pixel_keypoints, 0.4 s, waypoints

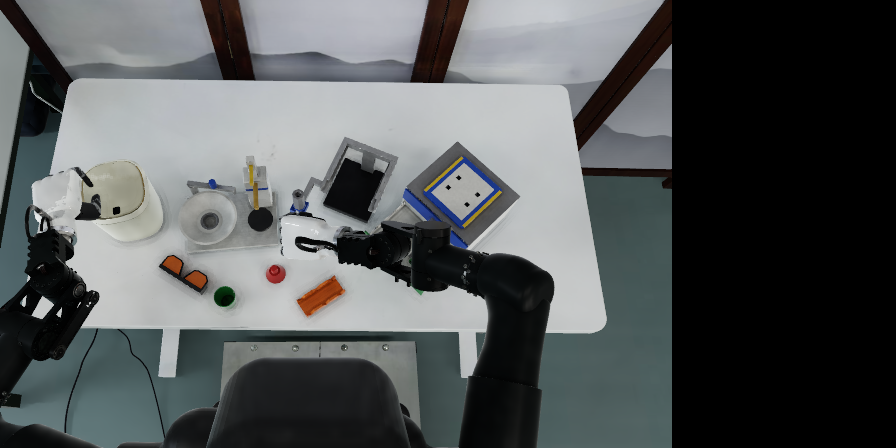R -60 43 1111, -1 35 94, -100 -2 -1, 8, tips -54 130 174, -62 165 192, -61 125 142, -81 131 131, -100 135 121. L -465 -65 1069, 32 -23 92, -40 -91 -9, 15, tips 44 113 194, 51 159 205, 49 121 147, 71 121 140, 92 120 134. Camera 1165, 1 -36 -93

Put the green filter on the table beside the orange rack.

R469513533476542530466542530t500499500i500500500 L210468500257439500263460500t500500500i500500500
